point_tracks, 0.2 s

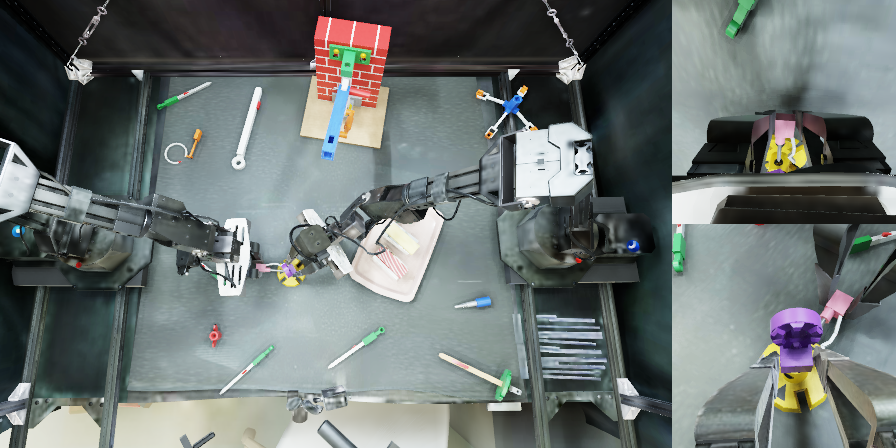R -89 92 839, -74 57 36, -55 -82 18, 20. L -165 95 857, 20 31 93, 0 -95 32, 14. Camera 877, 1 -23 -97
0: (335.7, 236.0, 0.795)
1: (298.6, 276.4, 0.835)
2: (288.3, 260.1, 0.842)
10: (234.1, 255.1, 0.745)
11: (259.2, 260.7, 0.862)
12: (258.2, 276.3, 0.851)

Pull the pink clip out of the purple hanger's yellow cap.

0: (335.7, 236.0, 0.795)
1: (296.0, 272.3, 0.837)
2: (290.9, 264.3, 0.841)
10: (228.7, 257.0, 0.745)
11: (254.1, 265.7, 0.860)
12: (253.4, 274.9, 0.854)
